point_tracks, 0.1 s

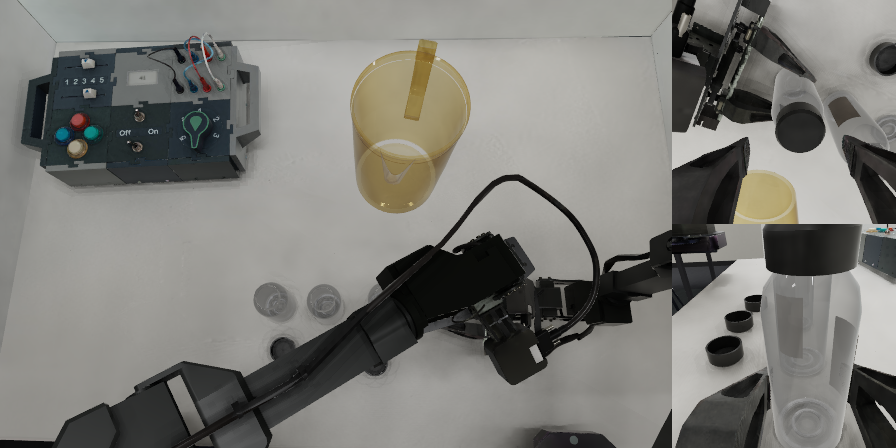R 150 124 778, -98 4 19, 1 -97 26, 45. L 150 92 665, 5 25 97, -89 45 -7, 67. Camera 835, -4 -26 -96
0: (516.4, 303.9, 0.756)
1: (435.1, 326.4, 0.770)
2: (433.4, 283.6, 0.787)
10: (469.5, 281.5, 0.549)
11: (421.7, 309.8, 0.662)
12: (479.6, 279.0, 0.668)

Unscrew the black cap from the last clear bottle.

0: (516.2, 305.8, 0.759)
1: (435.1, 324.5, 0.776)
2: (433.7, 289.4, 0.790)
10: (462.4, 285.3, 0.573)
11: (416.6, 312.3, 0.685)
12: (472.7, 282.5, 0.692)
